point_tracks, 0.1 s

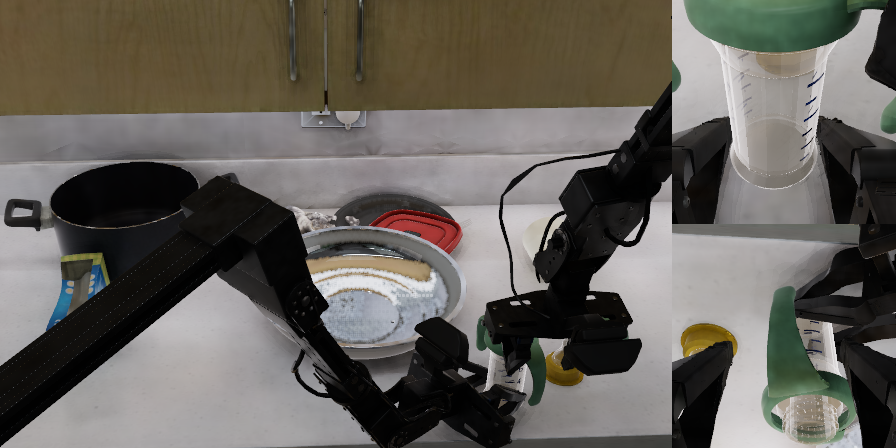R 235 164 863, -2 74 67, -99 6 -10, 60. L 213 206 944, 78 -7 63, 60 40 -69, 46. Camera 670, 0 -87 -49
0: (562.1, 295.6, 0.782)
1: (571.8, 362.5, 0.867)
2: (505.6, 368.2, 0.859)
10: (438.1, 408.2, 0.869)
11: (523.3, 401.1, 0.922)
12: (484.2, 372.6, 0.967)

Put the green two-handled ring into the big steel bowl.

0: (560.3, 297.3, 0.782)
1: (570.3, 363.9, 0.867)
2: (503.6, 369.7, 0.859)
10: (438.3, 408.2, 0.869)
11: (509.3, 390.9, 0.937)
12: (497.4, 382.2, 0.951)
